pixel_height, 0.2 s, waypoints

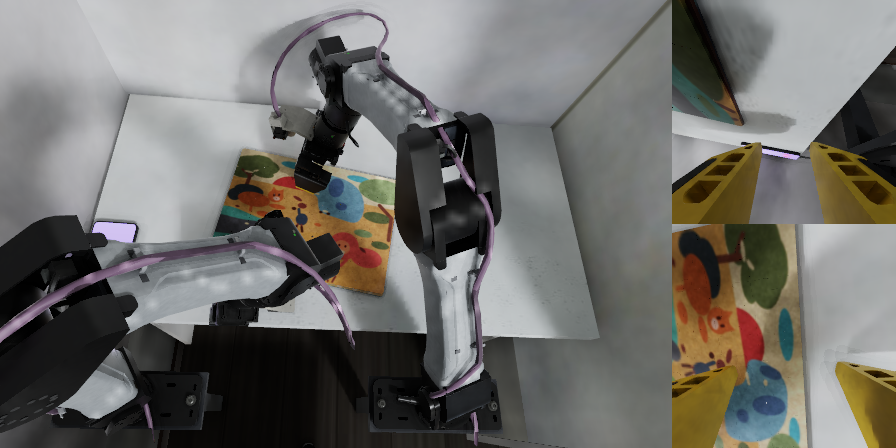R 19 664 420, -28 96 -3, 23 10 97, 94. L -119 654 166, -49 86 15, 1 17 -99, 46. Camera 695, 9 91 41, 100 -10 0

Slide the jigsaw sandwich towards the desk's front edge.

R310167029497495501500 L208298057493540532499
